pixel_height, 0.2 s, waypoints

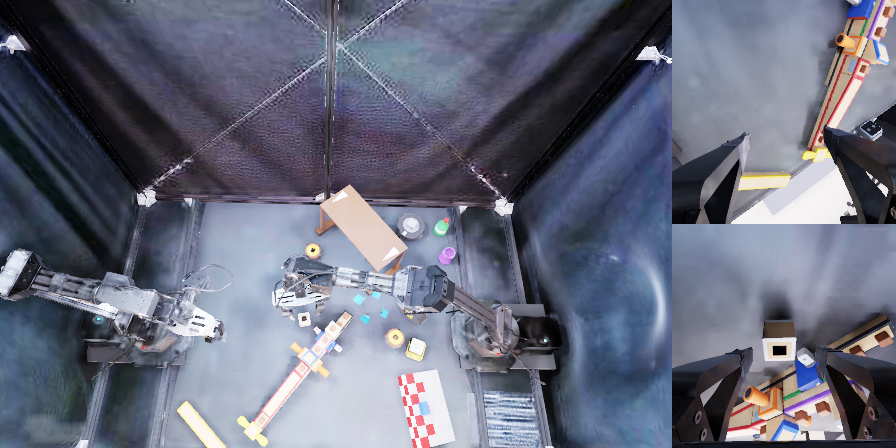R -47 1187 271, 8 96 -26, 99 -4 16, 57. L -264 1059 191, 42 90 -9, 87 -43 -26, 57. Camera 1245, 3 91 42, 100 -3 0

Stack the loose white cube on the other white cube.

R303312075500500504501 L213335181500500501501
